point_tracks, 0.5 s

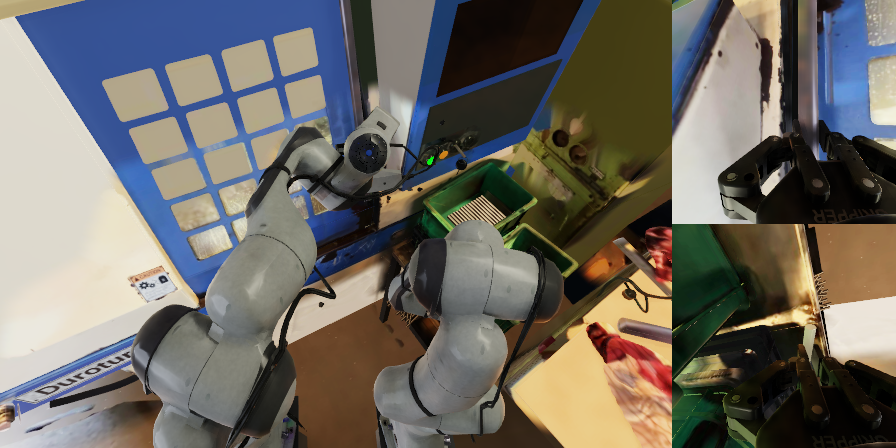R 317 188 1206, 13 27 95, -95 30 4, 11. L 68 -209 958, 4 -25 97, -99 14 8, 24. Camera 1164, -3 -55 -83
0: (436.3, 275.5, 1.091)
1: (435.9, 279.1, 1.205)
2: (426.8, 281.9, 1.206)
10: (363.1, 147.1, 0.842)
11: (353.6, 146.2, 0.960)
12: (370.1, 143.5, 0.956)

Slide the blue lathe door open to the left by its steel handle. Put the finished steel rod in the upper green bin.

0: (434.3, 273.1, 1.085)
1: (432.8, 275.5, 1.201)
2: (427.0, 277.4, 1.202)
10: (357.8, 149.2, 0.839)
11: (353.2, 147.3, 0.956)
12: (360.9, 146.1, 0.954)
